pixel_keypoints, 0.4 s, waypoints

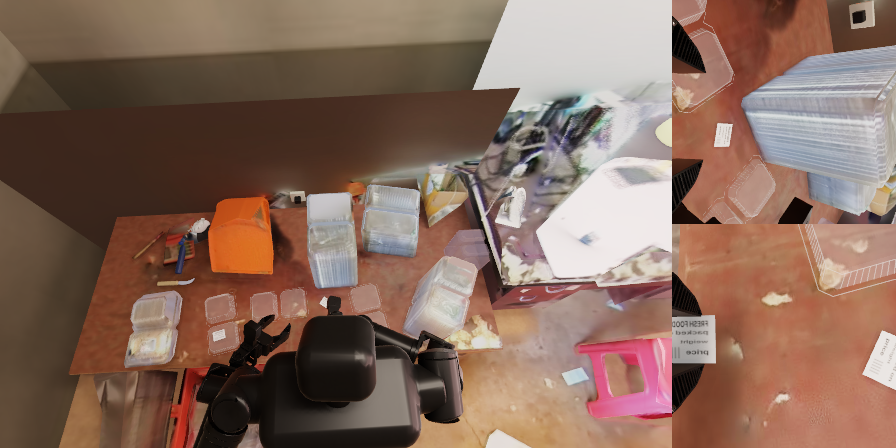R -62 467 1359, -29 49 82, 95 23 20, 36. L -203 364 1253, 47 -36 81, 87 35 -35, 66. Camera 1497, -2 -49 -87

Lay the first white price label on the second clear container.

R499640462474647441482652452 L418653507453643477443620485
